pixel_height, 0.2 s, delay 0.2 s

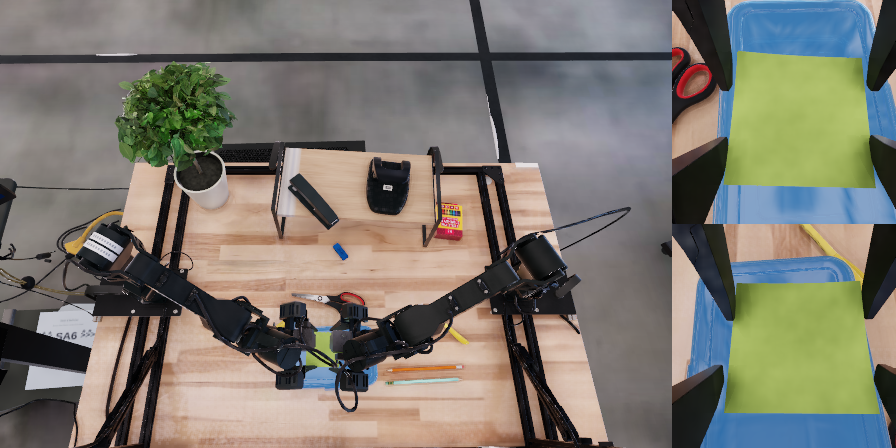R 6 951 134, -63 78 2, 3 -1 100, 79. L -45 954 137, 61 79 0, 0 0 -100, 74. Camera 1051, 1 91 42, 100 -1 0

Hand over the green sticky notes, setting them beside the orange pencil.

R334349099500500500478 L312349097500500500484
